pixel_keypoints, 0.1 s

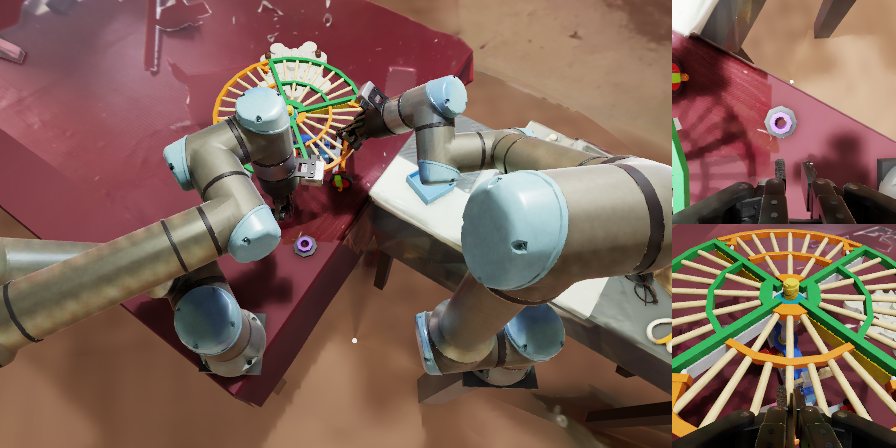R 18 -220 998, -62 3 78, 43 -82 37, 8. L -105 -29 888, 3 46 89, -8 88 -46, 16. Camera 975, -1 -47 -88

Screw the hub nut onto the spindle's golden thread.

R542348500506369501509361499 L457456580464509569463486571
